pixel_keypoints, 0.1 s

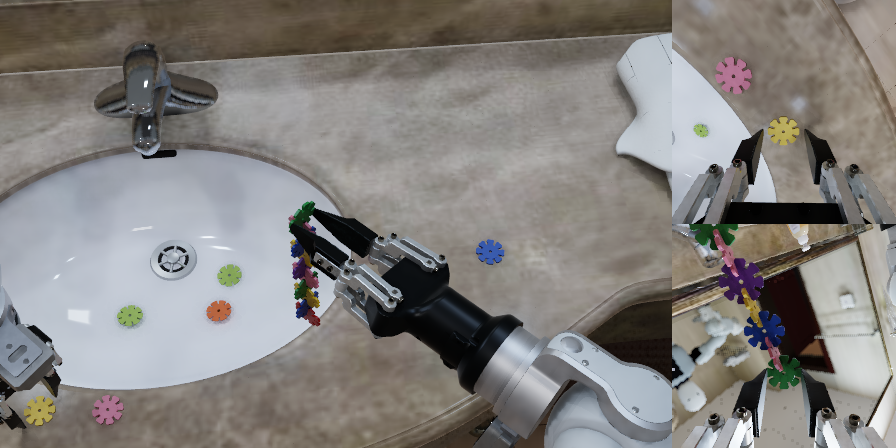R -20 2 803, -77 -55 33, -59 41 -70, 31. L -313 192 996, 0 53 85, -62 67 -42, 44. Camera 963, 0 -52 -85

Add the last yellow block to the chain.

R590625500490489494463516506 L170704504180810503228737505
